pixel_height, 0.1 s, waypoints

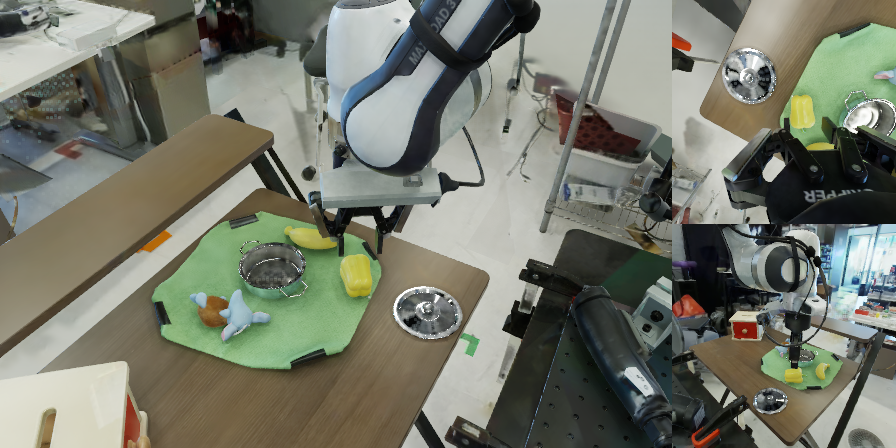R 34 536 591, 0 100 0, -99 0 -10, 50. Camera 620, 0 64 77, 100 0 0

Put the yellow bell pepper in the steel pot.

R357271032500501500515
